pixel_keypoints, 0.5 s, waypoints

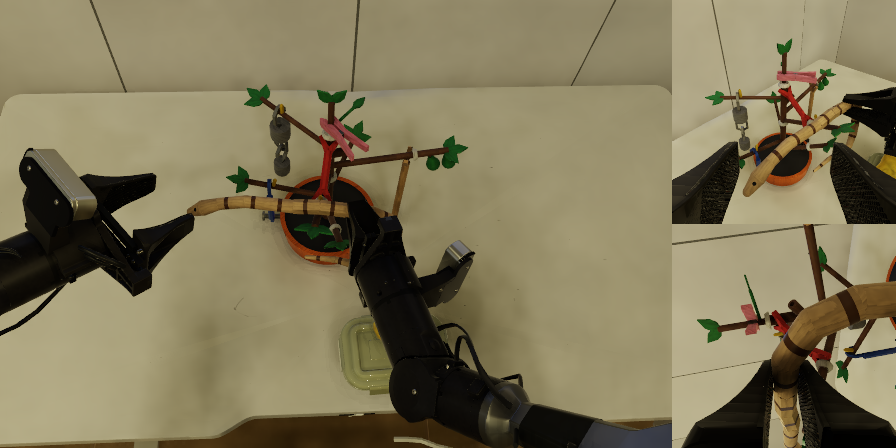R 27 -9 725, -30 -76 57, -11 63 77, 16. L -174 -19 626, 69 -40 61, 68 64 -36, 60. Camera 855, 3 -50 -86

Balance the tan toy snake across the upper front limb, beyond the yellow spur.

R557608526523474529521490512 L214548500353511499305434501
